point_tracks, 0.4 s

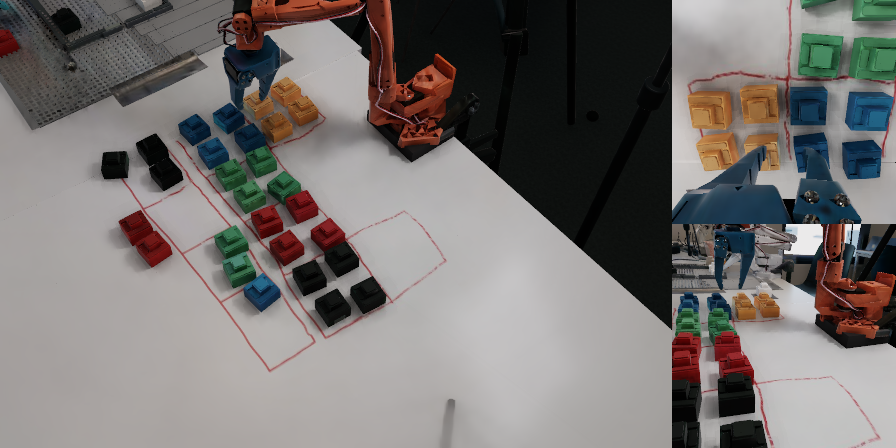R -115 -170 1066, 1 55 83, -83 47 -29, 27. Camera 838, 1 -57 -82
0: (242.4, 33.5, 0.966)
1: (267.1, 92.6, 1.073)
2: (237.4, 107.0, 1.059)

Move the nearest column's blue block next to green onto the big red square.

0: (241.2, 45.3, 0.958)
1: (264.5, 103.6, 1.066)
2: (234.0, 118.1, 1.051)
